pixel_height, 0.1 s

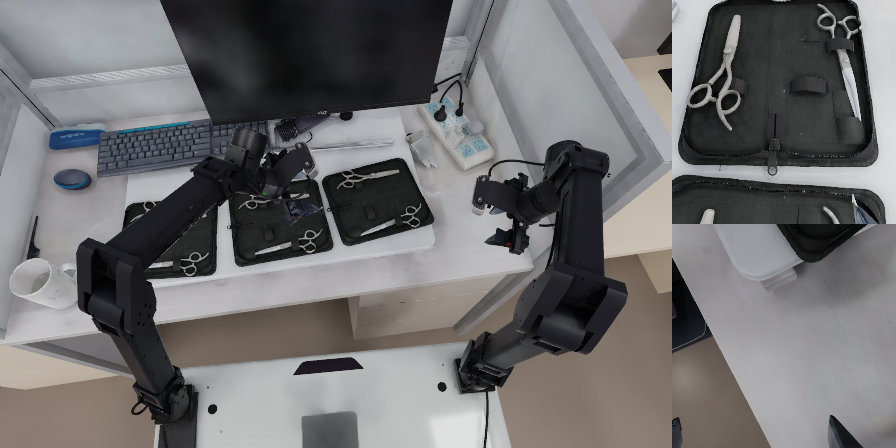R 312 747 376, -33 94 10, 30 1 95, 69. L -70 748 460, 68 70 24, 35 -2 -94, 87. Camera 917, -1 89 46, 100 1 0

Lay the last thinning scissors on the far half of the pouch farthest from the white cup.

R493226170500500500501 L303194173500497502501
